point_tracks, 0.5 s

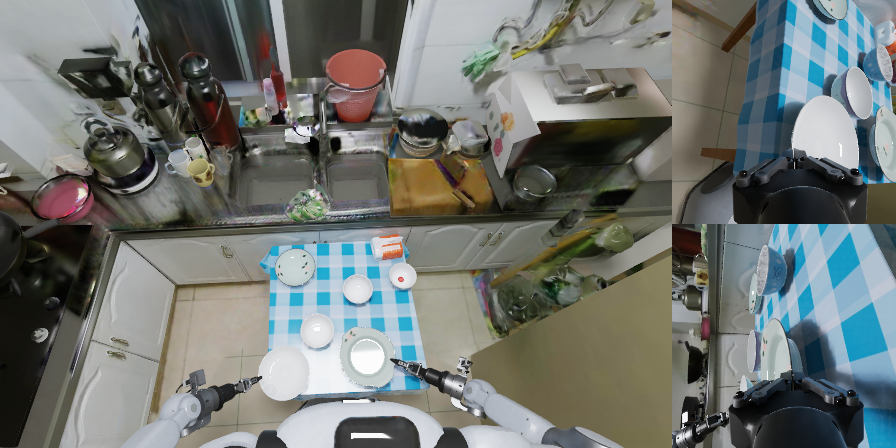R 195 471 1233, -83 -18 53, 38 51 77, 2. L -255 518 1199, 56 3 83, 75 -44 -49, 2. Camera 1363, 1 -49 -87
0: (425.9, 374.0, 1.170)
1: (391.6, 359.4, 1.224)
2: (393.3, 360.8, 1.242)
10: (231.4, 390.5, 1.100)
11: (262.3, 377.1, 1.194)
12: (258.0, 378.7, 1.205)

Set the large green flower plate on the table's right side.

0: (425.8, 373.3, 1.168)
1: (391.5, 358.6, 1.223)
2: (393.0, 359.9, 1.238)
10: (231.4, 390.5, 1.100)
11: (262.0, 377.2, 1.194)
12: (258.2, 378.6, 1.204)
